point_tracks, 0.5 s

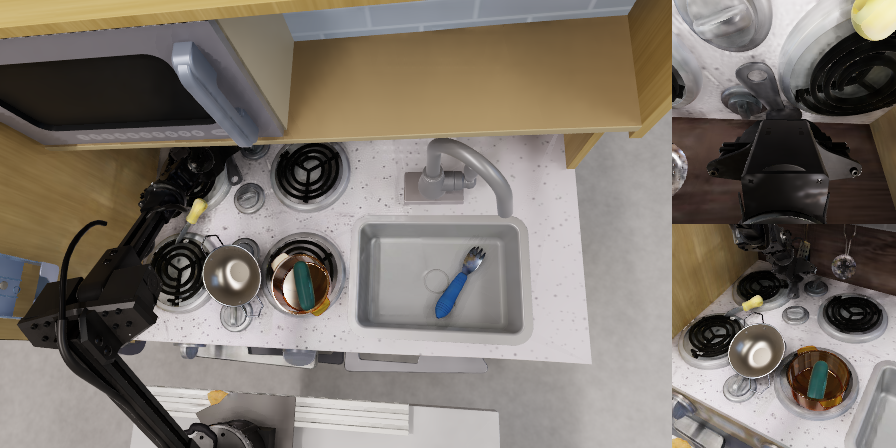R -189 -138 769, 11 -43 90, -98 9 16, 34. Camera 767, -18 -26 -95
0: (193.9, 163.1, 0.661)
1: (237.1, 138.6, 0.764)
2: (206.5, 142.5, 0.773)

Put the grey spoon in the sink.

0: (192.2, 172.1, 0.645)
1: (227.5, 148.3, 0.751)
2: (215.9, 149.4, 0.754)
